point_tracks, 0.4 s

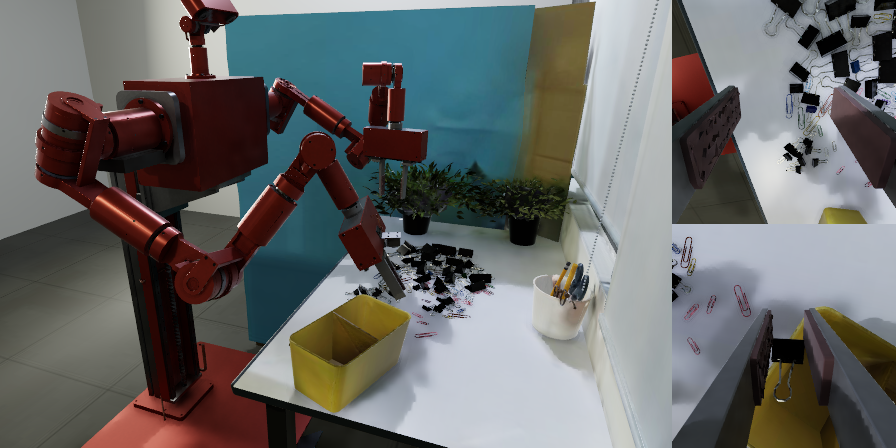R 116 122 844, 50 83 24, -14 35 -93, 19. L 152 -86 1209, 0 94 34, 85 18 -50, 54. Camera 544, 0 -94 -34
0: (367.3, 235.8, 0.816)
1: (398.1, 284.0, 0.862)
2: (397.8, 293.9, 0.826)
10: (394.4, 147.5, 1.169)
11: (405.2, 194.1, 1.191)
12: (380.1, 190.1, 1.228)

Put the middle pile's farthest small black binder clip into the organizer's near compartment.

0: (331.7, 258.2, 0.753)
1: (354.6, 313.4, 0.804)
2: (352.2, 324.2, 0.771)
10: (394.4, 147.6, 1.169)
11: (405.0, 194.1, 1.191)
12: (380.3, 190.2, 1.228)
